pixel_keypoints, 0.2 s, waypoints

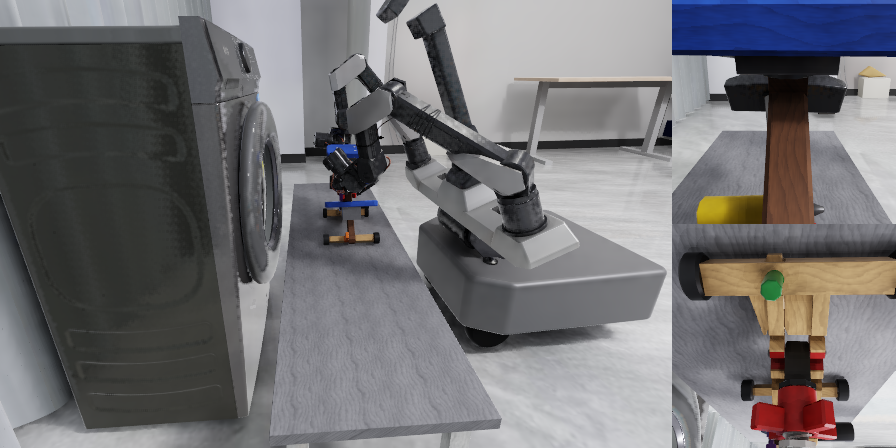R 26 -159 1265, 5 83 -55, 100 -2 5, 0. L 36 -129 1173, -7 -11 99, 100 -4 6, 19. Camera 770, -1 -93 -37

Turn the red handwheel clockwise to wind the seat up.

R506408498505447498510447498 L515438500514439499508440501
